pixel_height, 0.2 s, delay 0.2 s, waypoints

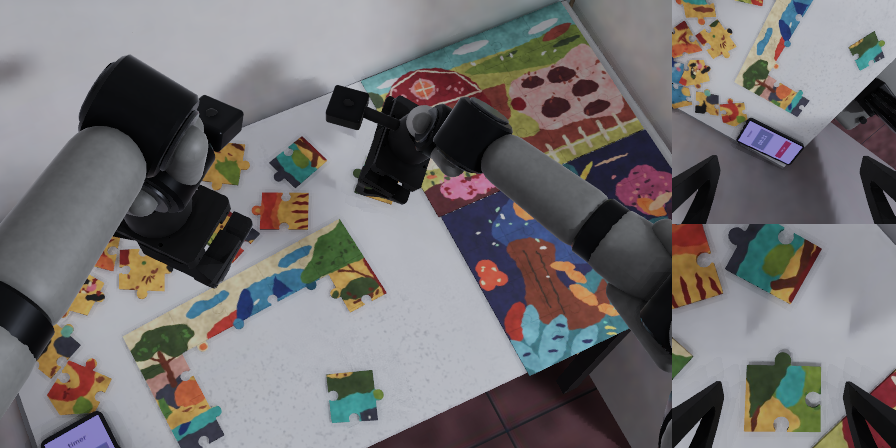R 48 1056 553, -44 89 14, 30 0 95, 76. L -143 781 321, 3 100 -1, 89 -3 -45, 89. Camera 1095, 0 91 41, 100 0 0

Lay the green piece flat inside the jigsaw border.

R372166034499498500501 L178249315500500500499
